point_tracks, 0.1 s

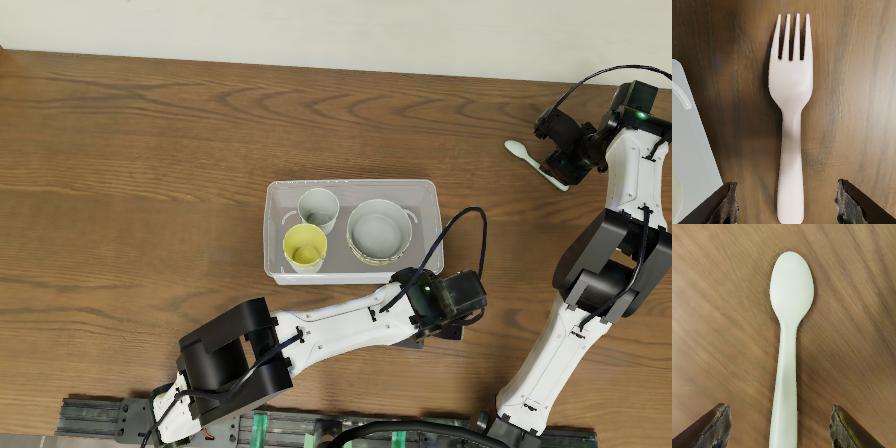R 429 -127 959, -15 1 99, 67 -74 11, 48. L 111 157 850, 3 17 98, -13 98 -17, 48. Camera 907, 2 -37 -93
0: (593.9, 150.0, 0.840)
1: (542.3, 172.2, 0.955)
2: (563.8, 147.4, 0.962)
10: (407.7, 314.7, 0.731)
11: (397.5, 333.7, 0.844)
12: (401.7, 294.5, 0.855)

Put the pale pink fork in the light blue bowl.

0: (594.1, 150.0, 0.840)
1: (542.4, 172.3, 0.955)
2: (563.9, 147.4, 0.962)
10: (402.5, 314.1, 0.769)
11: (390.8, 333.3, 0.880)
12: (395.5, 295.9, 0.893)
